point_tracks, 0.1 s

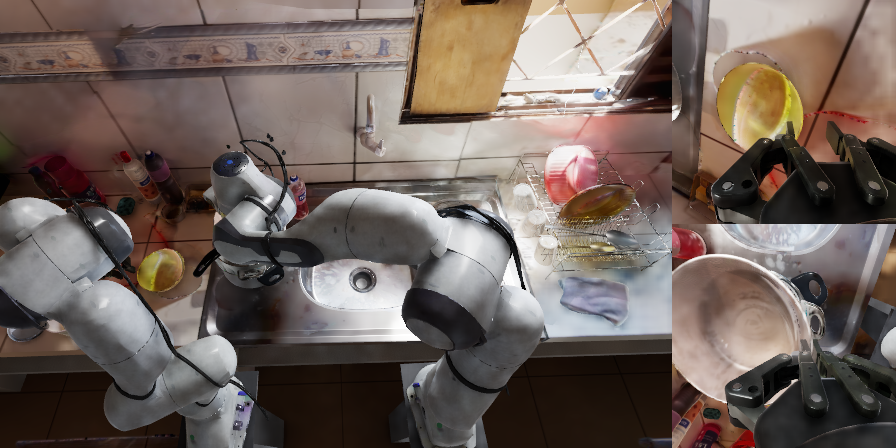R -235 57 1007, -11 49 86, 10 87 -48, 7. L -651 151 1172, 33 42 84, -90 42 14, 43. Camera 1152, -2 -53 -85
0: (242.7, 223.0, 0.903)
1: (247.6, 240.9, 1.013)
2: (247.4, 250.0, 1.000)
10: (91.9, 259.2, 1.070)
11: (117.5, 276.7, 1.176)
12: (134.0, 268.5, 1.167)

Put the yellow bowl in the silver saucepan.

0: (233.0, 220.8, 0.905)
1: (238.9, 240.9, 1.012)
2: (239.0, 247.6, 1.002)
10: (92.0, 259.1, 1.068)
11: (118.0, 276.2, 1.174)
12: (134.5, 267.9, 1.165)
